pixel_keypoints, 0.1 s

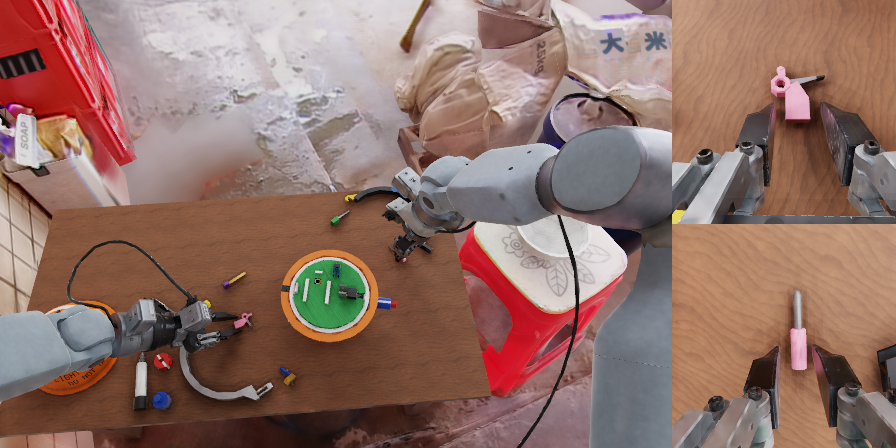R 147 73 1016, -14 47 87, 75 -53 41, 23. L -210 210 941, 68 9 72, 37 82 -45, 29. Camera 1381, 0 -50 -87

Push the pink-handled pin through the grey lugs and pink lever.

R581512501563551505568544496 L347657500401656508399643494
